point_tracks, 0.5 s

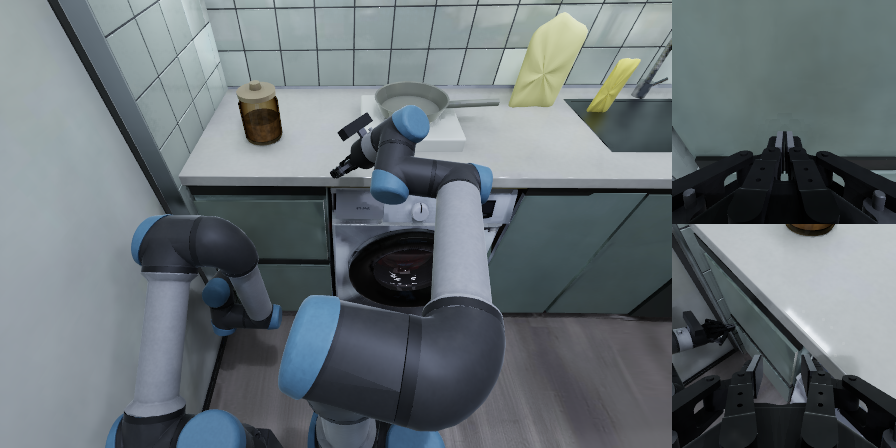R 12 -149 915, -49 18 85, 66 -57 50, 35. L -347 116 1266, 4 -32 95, 100 2 -4, 1. Camera 1496, -2 -68 -73
0: (365.4, 153.5, 0.813)
1: (333.9, 174.3, 0.901)
2: (347.0, 164.5, 0.928)
10: (233.7, 269.2, 1.153)
11: (247.1, 254.9, 1.266)
12: (241.5, 254.8, 1.267)

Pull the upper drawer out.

0: (365.5, 153.5, 0.813)
1: (333.9, 174.3, 0.901)
2: (347.0, 164.5, 0.928)
10: (229.6, 253.3, 1.076)
11: (242.5, 230.8, 1.173)
12: (236.9, 230.8, 1.174)
